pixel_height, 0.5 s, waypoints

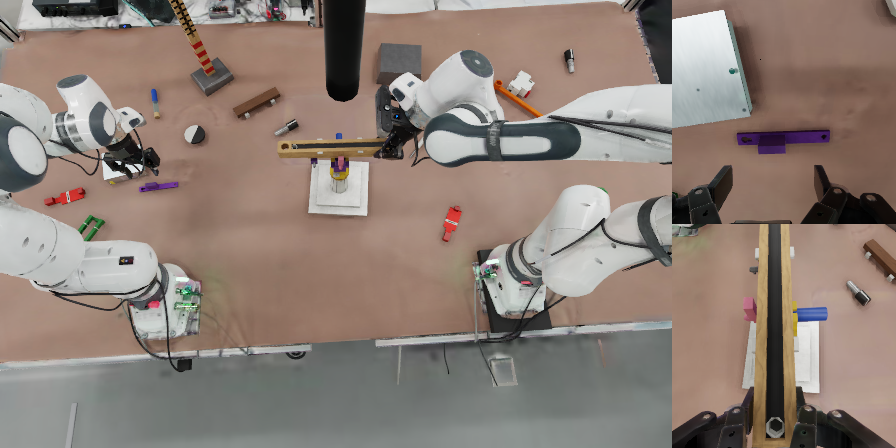R 110 886 478, -41 91 -1, -3 -1 100, 34. L -606 1081 489, 4 97 -25, 99 -1 13, 74. Camera 1164, 0 96 29, 100 0 0

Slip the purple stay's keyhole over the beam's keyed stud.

R379148278500500500466 L143174079500499501501
